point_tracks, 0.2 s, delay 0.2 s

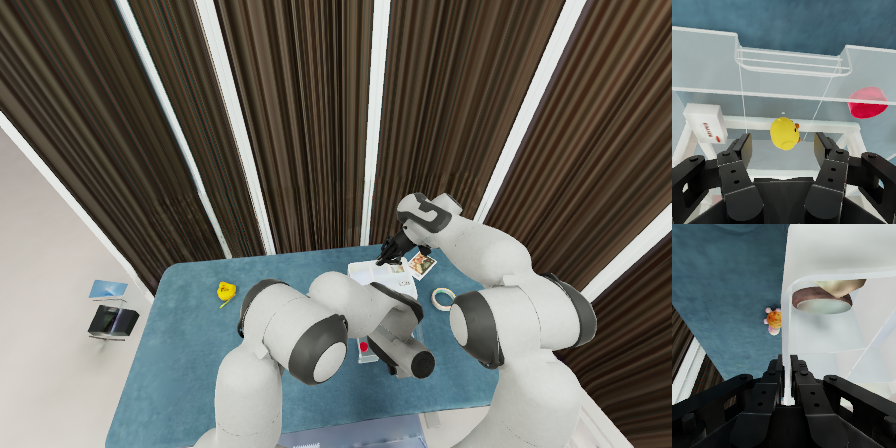R 159 131 1076, -60 61 51, 13 71 -70, 5. L 173 393 1078, -14 12 98, -97 19 -16, 56. Camera 1103, -2 -70 -71
0: (404.5, 241.1, 1.015)
1: (379.6, 257.9, 1.085)
2: (381.2, 263.5, 1.067)
10: (395.6, 342.8, 0.960)
11: (374.2, 336.4, 1.072)
12: (394.3, 331.1, 1.084)

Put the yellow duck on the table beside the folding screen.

0: (404.1, 243.2, 1.017)
1: (379.7, 260.8, 1.086)
2: (381.1, 265.2, 1.072)
10: (395.3, 342.6, 0.959)
11: (373.9, 336.1, 1.071)
12: (394.1, 330.9, 1.083)
